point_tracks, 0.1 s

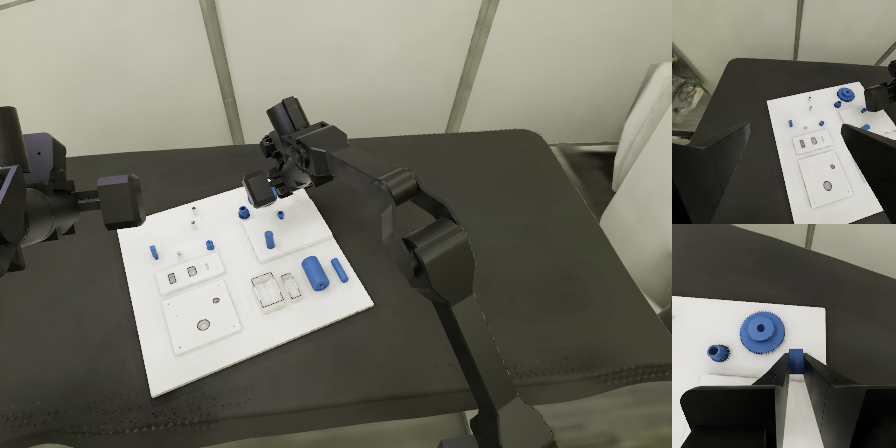R -98 -79 929, -31 13 94, 86 -38 33, 10. L -331 -24 608, -12 -13 98, 99 -13 10, 86. Camera 707, 0 -66 -75
0: (301.3, 169.7, 0.816)
1: (280.4, 187.0, 0.924)
2: (293.8, 181.8, 0.934)
10: (35.6, 215.3, 0.489)
11: (124.9, 200.3, 0.613)
12: (40.4, 210.5, 0.602)

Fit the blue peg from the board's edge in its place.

0: (298.2, 170.6, 0.808)
1: (278.6, 187.3, 0.917)
2: (290.0, 182.9, 0.926)
10: (31.7, 215.6, 0.489)
11: (122.3, 200.8, 0.612)
12: (37.7, 210.4, 0.602)
